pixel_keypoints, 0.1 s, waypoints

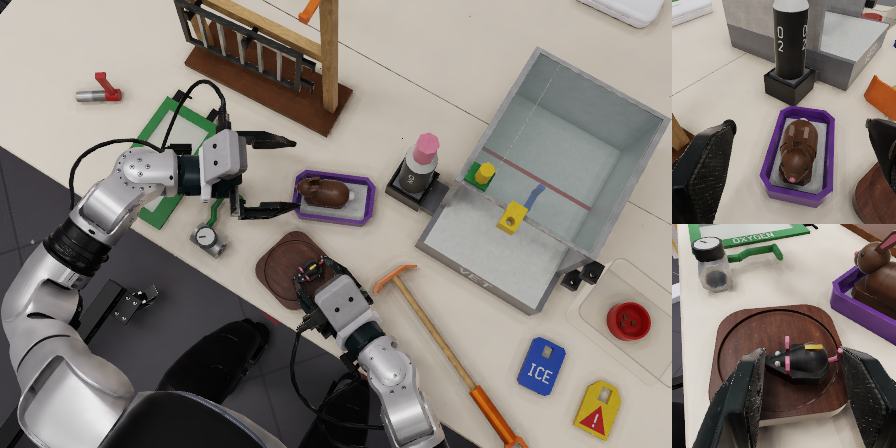R -30 66 825, -56 -65 51, 80 -59 13, 45. L -59 -62 781, 96 -3 27, 10 97 -23, 76. Camera 849, 0 -24 -97

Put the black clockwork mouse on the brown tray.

R526678505450605503495553506 L356428500456479501450375500
